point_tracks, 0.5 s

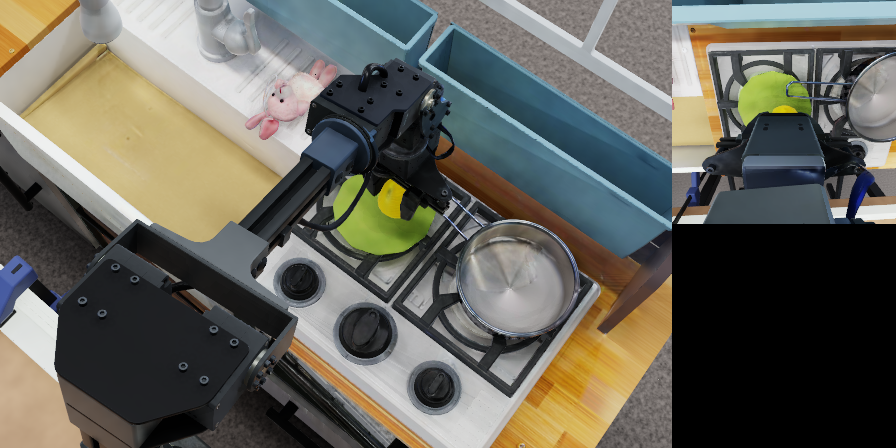R 54 -28 735, 3 40 91, 76 58 -28, 30. Camera 753, 0 -38 -93
0: (402.9, 121.9, 0.625)
1: (375.1, 176.3, 0.742)
2: (419.7, 208.7, 0.728)

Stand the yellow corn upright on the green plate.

0: (399.1, 135.0, 0.650)
1: (383.5, 196.6, 0.761)
2: (400.7, 209.3, 0.756)
